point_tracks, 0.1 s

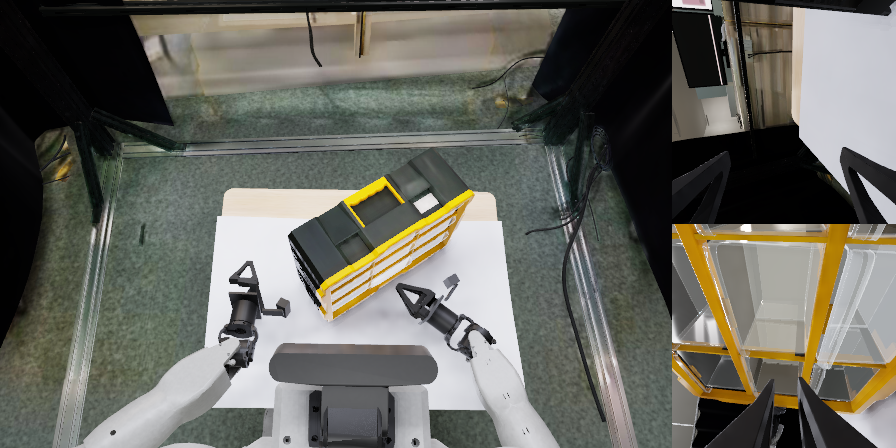R 156 154 1179, -79 -58 17, -4 33 94, 18. L -207 129 1212, 5 -72 69, 0 69 72, 89. Camera 1280, -1 -40 -91
0: (442.7, 319.2, 1.159)
1: (402.4, 286.7, 1.161)
2: (399.7, 290.0, 1.197)
10: (243.1, 318.0, 1.129)
11: (254.5, 289.7, 1.251)
12: (249.1, 262.3, 1.172)

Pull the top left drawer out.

0: (436.4, 322.5, 1.138)
1: (397.8, 289.6, 1.118)
2: (392.9, 291.1, 1.163)
